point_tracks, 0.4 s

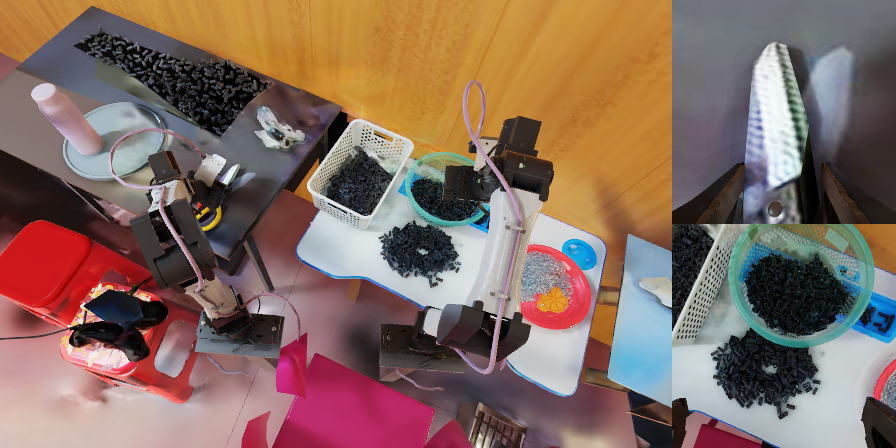R 286 -76 803, 0 -1 100, 100 10 0, 90. L -314 -103 1028, 34 -21 92, 85 48 -20, 37. Camera 891, 2 -46 -89
0: (492.7, 183.1, 0.683)
1: (443.9, 186.0, 0.803)
2: (494.8, 190.9, 0.803)
10: (191.8, 192.3, 0.918)
11: (230.2, 191.2, 1.023)
12: (213.7, 181.6, 1.034)

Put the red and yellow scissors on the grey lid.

0: (492.7, 183.1, 0.683)
1: (443.9, 186.0, 0.803)
2: (494.7, 190.9, 0.803)
10: (182.2, 179.2, 0.877)
11: (217.7, 176.5, 0.985)
12: (211.7, 173.3, 0.990)
